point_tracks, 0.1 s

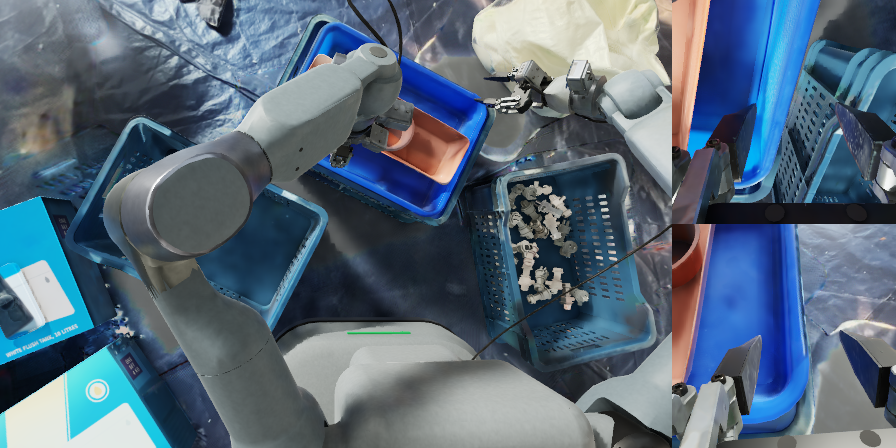R 340 -311 978, -67 -27 69, 42 -91 5, 55. L 1 -150 905, -17 19 97, -16 96 -22, 55. Camera 1253, 11 -1 -99
0: (534.9, 92.2, 0.895)
1: (476.6, 103.8, 0.976)
2: (489.6, 74.8, 0.980)
10: (347.2, 130.9, 0.789)
11: (333.7, 169.9, 0.897)
12: (339.3, 137.5, 0.913)

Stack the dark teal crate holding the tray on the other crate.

0: (534.9, 92.3, 0.895)
1: (476.5, 104.0, 0.976)
2: (489.8, 74.7, 0.980)
10: (332.7, 140.7, 0.797)
11: (311.2, 168.6, 0.908)
12: (322.5, 136.1, 0.916)
